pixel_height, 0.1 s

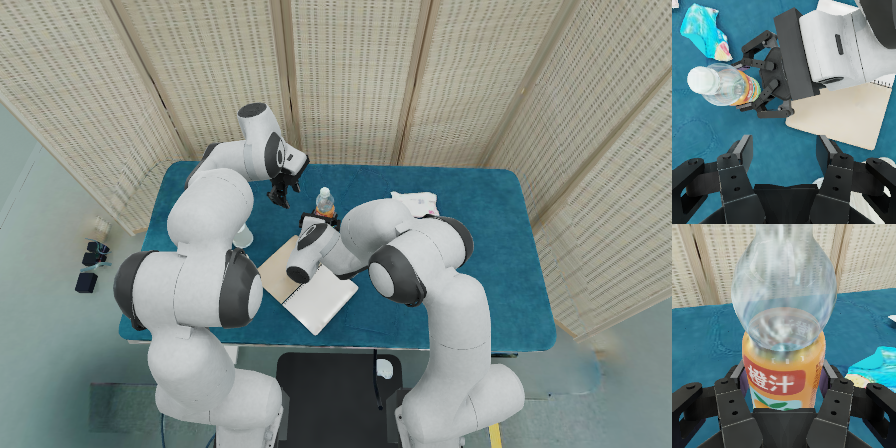R -29 1141 690, 21 45 87, 97 -1 -23, 57. L -127 965 647, 18 98 -7, -44 2 -90, 55. Camera 1228, 1 87 50, 100 -1 0

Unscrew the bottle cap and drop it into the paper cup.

R325214078504502500460 L314184267506506516501
